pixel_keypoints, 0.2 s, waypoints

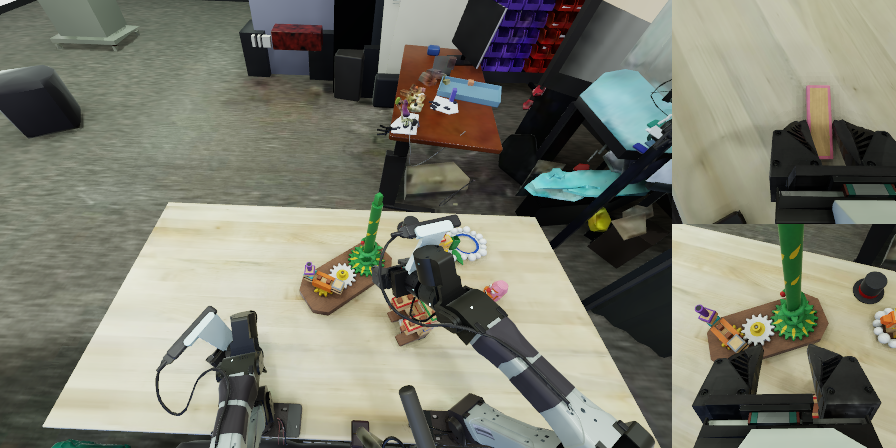R 140 107 741, -32 -21 93, 94 -20 27, 58. L -324 340 799, -63 16 76, 51 -66 56, 31. Camera 865, 2 -63 -78

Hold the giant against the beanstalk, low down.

R611628455562605455589588465 L402690501390674490385683512
